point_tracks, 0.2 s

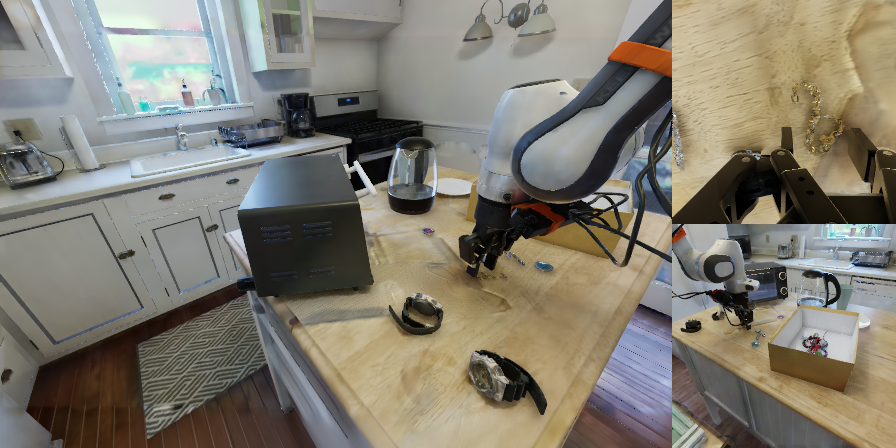R 306 92 565, 5 86 51, -92 23 -31, 45. Camera 382, -6 -88 -47
0: (495.8, 217.8, 0.504)
1: (492.8, 263.1, 0.575)
2: (469.4, 271.9, 0.555)

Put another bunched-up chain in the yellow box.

0: (493.2, 221.0, 0.508)
1: (492.3, 267.3, 0.574)
2: (468.7, 275.7, 0.555)
